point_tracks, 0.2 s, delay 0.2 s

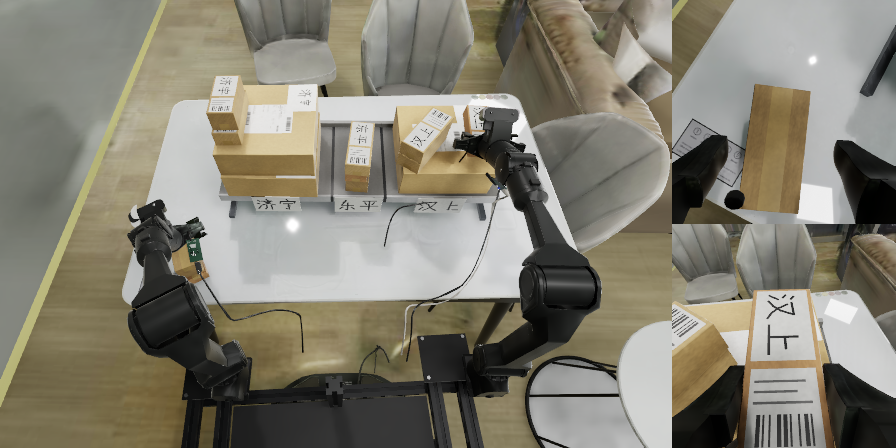R 351 -211 905, 2 -47 88, 100 5 0, 56. L -400 44 941, -17 10 98, 89 -42 19, 83. Camera 954, -1 -50 -87
0: (498.3, 152.3, 0.799)
1: (464.8, 136.7, 0.904)
2: (495.9, 138.3, 0.905)
10: (164.5, 238.7, 0.823)
11: (197.6, 232.8, 0.951)
12: (158.2, 250.4, 0.931)

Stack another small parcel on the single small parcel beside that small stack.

0: (498.5, 151.3, 0.801)
1: (468.2, 134.7, 0.906)
2: (495.1, 135.2, 0.904)
10: (161.7, 236.8, 0.818)
11: (193.0, 229.8, 0.947)
12: (152.3, 246.6, 0.923)
